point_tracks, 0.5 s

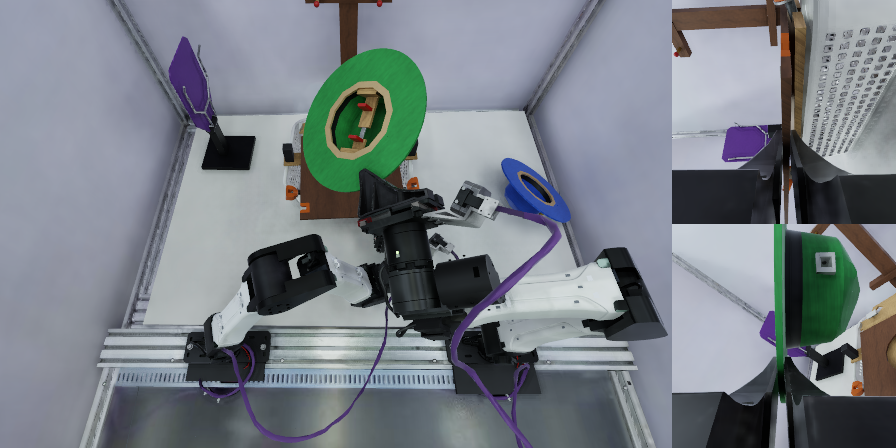R 51 -69 490, -10 -95 28, 62 16 77, 4. L 109 -28 818, 6 -87 49, 1 49 87, 5. Camera 842, -4 -47 -88
0: (382.9, 258.0, 0.456)
1: (366.7, 174.7, 0.481)
2: (375.6, 179.0, 0.499)
10: (380.7, 257.7, 0.760)
11: (380.1, 214.9, 0.829)
12: (381.2, 209.6, 0.808)

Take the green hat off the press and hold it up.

0: (382.9, 258.0, 0.457)
1: (367.5, 175.2, 0.483)
2: (375.0, 178.9, 0.498)
10: (381.0, 259.2, 0.765)
11: (380.5, 216.0, 0.832)
12: (381.3, 211.8, 0.815)
